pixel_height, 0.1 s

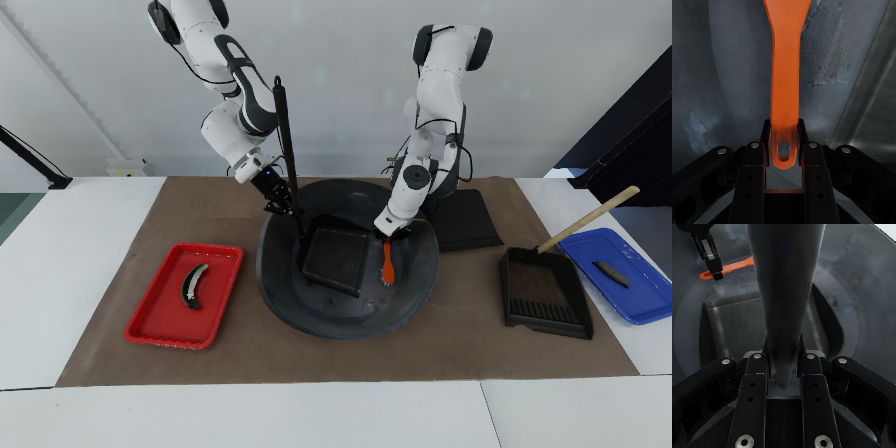R -98 593 465, 66 65 -38, -49 0 -87, 21. L 209 767 480, -2 100 7, -100 -2 5, 24. Camera 803, 2 81 58, 100 -3 0

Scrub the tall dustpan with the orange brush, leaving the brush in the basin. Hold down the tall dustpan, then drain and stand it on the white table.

R298214208500500500479 L387241035501501500476
